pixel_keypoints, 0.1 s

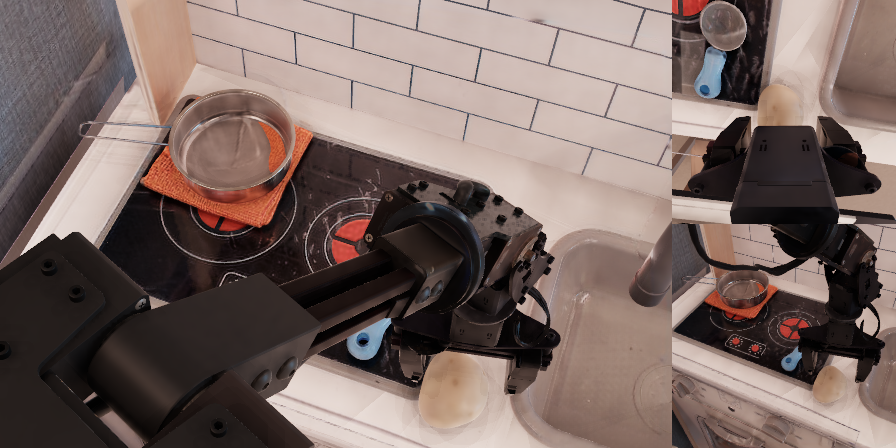R 83 91 591, 2 53 85, 98 14 -11, 56. Camera 606, 0 -54 -84

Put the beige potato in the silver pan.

R648583508568702507684730506
